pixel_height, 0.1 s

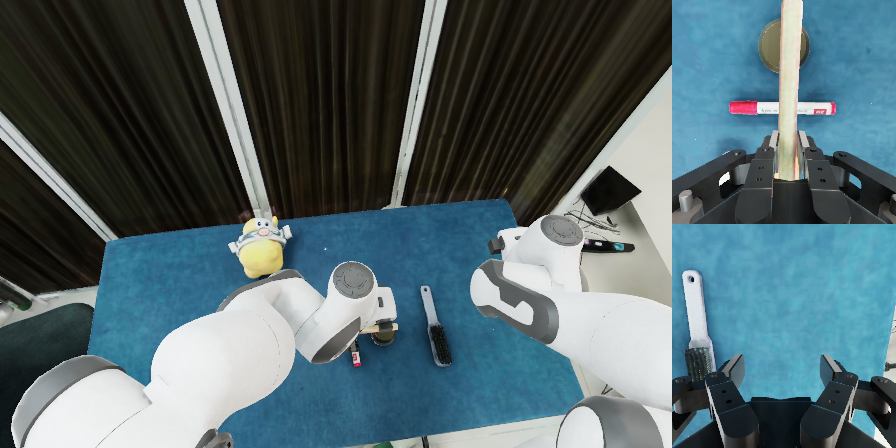R 373 976 349, 0 100 0, 99 0 13, 68. L 22 1006 279, -1 100 2, 14 2 -99, 15. Camera 1110, -1 87 49, 100 1 0

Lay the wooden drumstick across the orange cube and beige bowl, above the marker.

R500297134500500500500 L354330080497499498485
